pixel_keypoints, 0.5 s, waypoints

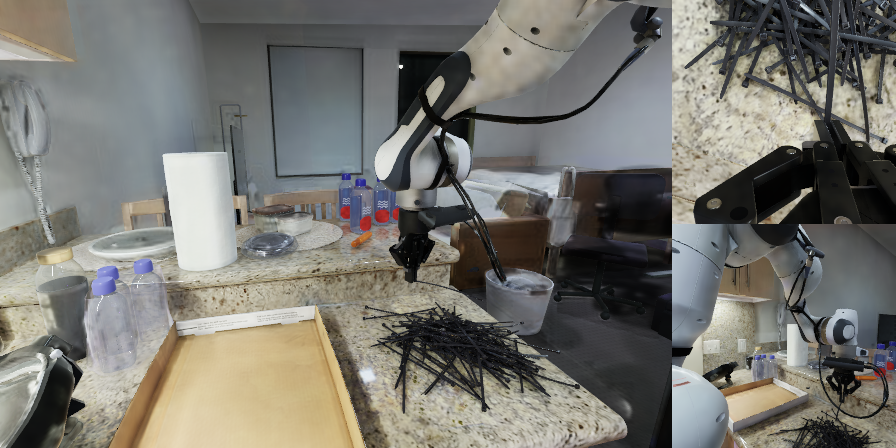R 177 124 772, -1 97 25, -82 14 -56, 7. Camera 426, -2 -97 -25

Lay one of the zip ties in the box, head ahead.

R502520385505598392497601399
